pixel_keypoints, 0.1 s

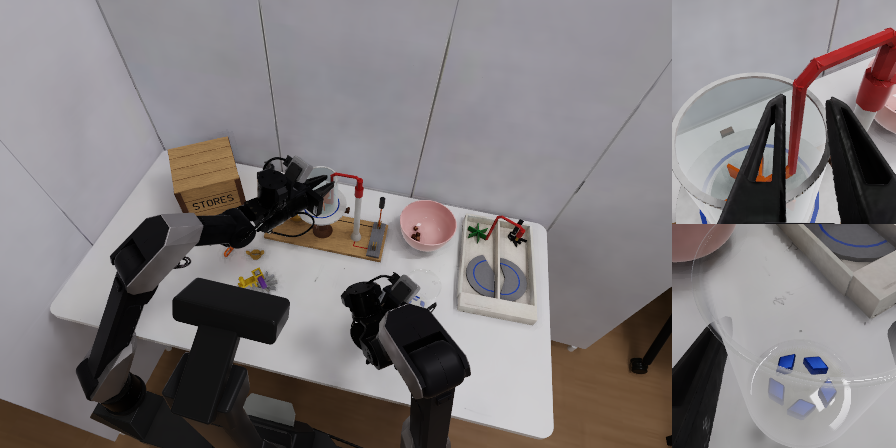R 186 160 951, 71 -32 63, 67 59 -45, 73. L -23 -97 974, 68 -46 57, 72 56 -41, 23. Camera 965, 0 -59 -81

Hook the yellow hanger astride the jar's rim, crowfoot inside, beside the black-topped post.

R539619462558568464577589490 L439476468487450468472432471
